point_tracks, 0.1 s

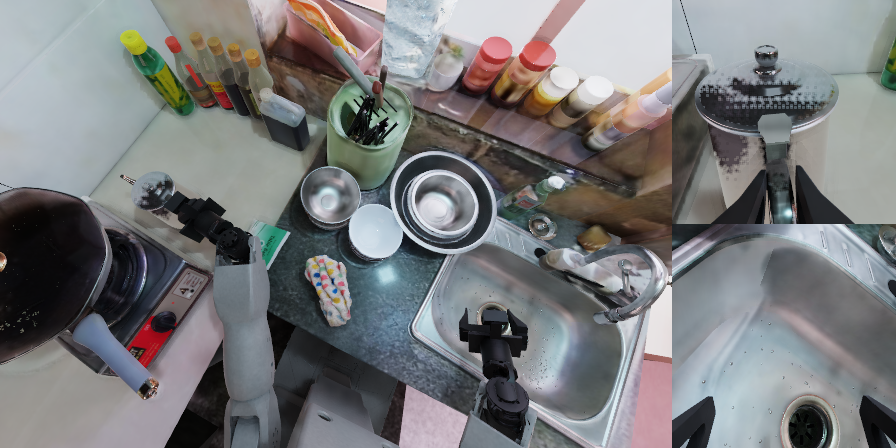R 377 224 663, 29 -52 80, 93 -7 -37, 89. L -386 -46 670, -81 -44 38, 55 -80 24, 18. Camera 741, -1 -29 -96
0: (496.8, 358.6, 0.567)
1: (463.2, 312.6, 0.683)
2: (513.0, 315.2, 0.642)
10: (212.9, 226.9, 0.624)
11: (187.8, 199.7, 0.674)
12: (177.4, 211.6, 0.665)

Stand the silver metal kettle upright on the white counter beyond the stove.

0: (496.4, 358.4, 0.565)
1: (462.8, 312.3, 0.682)
2: (512.7, 314.9, 0.641)
10: (211.0, 225.2, 0.626)
11: (186.0, 198.5, 0.676)
12: (176.2, 209.6, 0.668)
